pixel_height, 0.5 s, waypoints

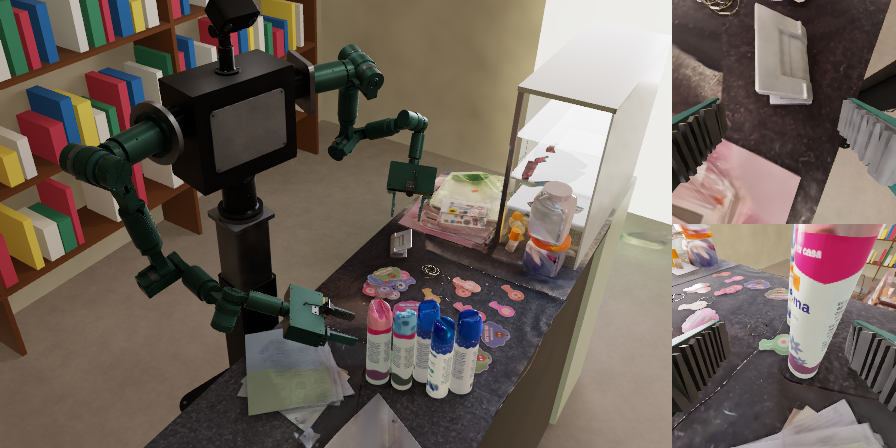R 33 1141 1218, 92 39 4, 5 -1 -100, 79. L 224 1206 1813, -16 81 -56, -99 -9 15, 79. Base. Camera 1281, 0 56 83, 100 0 0

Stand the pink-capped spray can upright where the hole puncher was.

R349338127501509497501 L406215075500500500501 B500500500
